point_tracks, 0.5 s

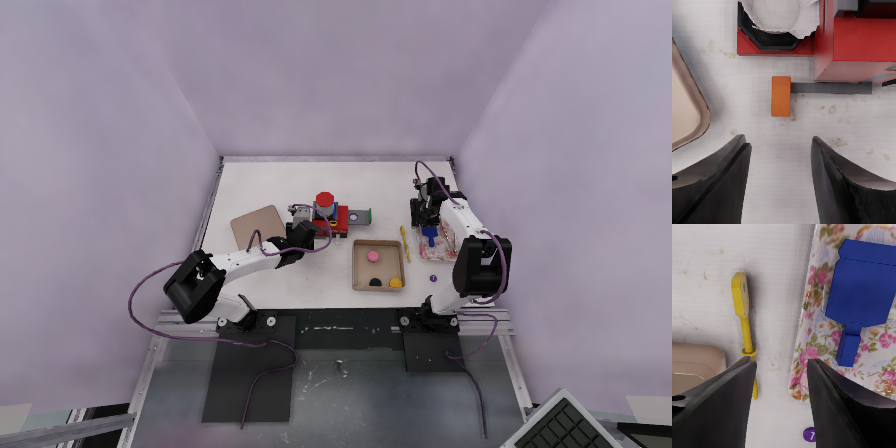R 312 2 981, -3 14 99, 100 -4 3, 35. L -125 57 974, -1 -32 95, 100 2 1, 45. Camera 945, 1 -51 -86
0: (431.1, 219.6, 0.862)
1: (411.5, 224.8, 0.980)
2: (425.9, 224.2, 0.982)
10: (298.4, 252.7, 0.860)
11: (311.3, 239.2, 0.974)
12: (294.0, 238.9, 0.974)

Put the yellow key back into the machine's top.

0: (420.4, 211.4, 0.885)
1: (403.4, 226.6, 0.992)
2: (417.7, 225.7, 0.995)
10: (298.5, 252.7, 0.860)
11: (311.3, 239.2, 0.974)
12: (294.0, 239.0, 0.974)
